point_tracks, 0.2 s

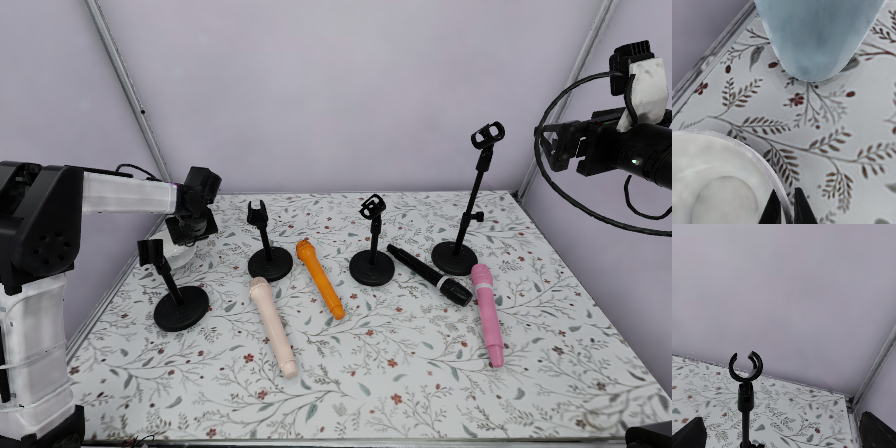R 354 -147 454, -16 -54 83, 97 -24 3, 92. L -377 28 789, -44 28 85, 82 -28 51, 9. Camera 579, -1 -77 -64
0: (654.3, 153.9, 0.355)
1: (536.3, 135.0, 0.453)
2: (606.8, 117.5, 0.456)
10: (193.1, 221.5, 0.687)
11: (197.4, 233.2, 0.796)
12: (185.8, 236.5, 0.782)

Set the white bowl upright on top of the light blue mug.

0: (654.3, 153.8, 0.355)
1: (536.3, 134.9, 0.452)
2: (606.8, 117.4, 0.456)
10: (181.1, 200.0, 0.647)
11: (191.5, 216.1, 0.759)
12: (182.1, 217.9, 0.751)
